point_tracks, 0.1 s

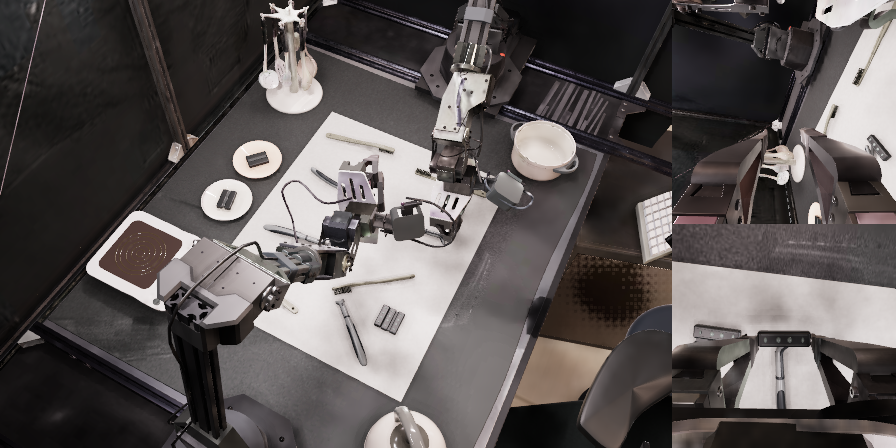R 207 8 1134, 15 67 73, -38 72 -58, 40. L 66 -95 1057, 32 -67 67, 17 74 65, 28. Camera 989, 0 -56 -83
0: (449.9, 180.5, 1.047)
1: (456.0, 216.6, 1.152)
2: (446.8, 241.0, 1.117)
10: (353.9, 214.6, 0.976)
11: (377.6, 178.7, 1.072)
12: (373.9, 155.7, 1.041)

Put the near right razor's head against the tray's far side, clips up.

0: (444.5, 159.7, 1.064)
1: (447.7, 206.7, 1.155)
2: (443.9, 214.0, 1.143)
10: (353.8, 214.6, 0.976)
11: (377.6, 178.7, 1.072)
12: (373.9, 155.8, 1.041)
